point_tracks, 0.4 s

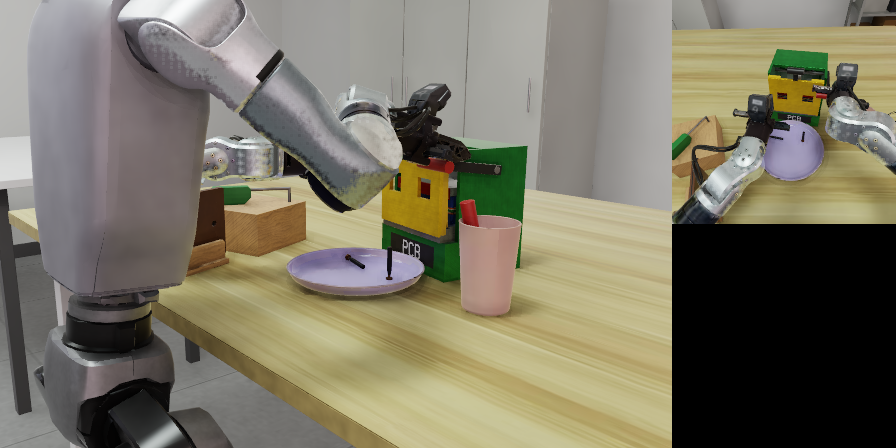R 167 -92 873, 83 21 52, -48 -20 85, 0. L 35 -105 984, 87 -10 48, -49 -19 85, 0. Camera 291, 0 -97 -22
0: (391.1, 128.7, 0.811)
1: (467.5, 155.0, 0.865)
2: (457.8, 153.5, 0.882)
10: (286.5, 158.0, 0.927)
11: (356.2, 153.2, 0.993)
12: (363.1, 154.6, 0.976)

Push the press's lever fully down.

0: (388.1, 145.6, 0.815)
1: (463.6, 173.3, 0.868)
2: (453.8, 171.5, 0.885)
10: (286.5, 158.1, 0.927)
11: (356.2, 153.3, 0.993)
12: (363.1, 154.7, 0.976)
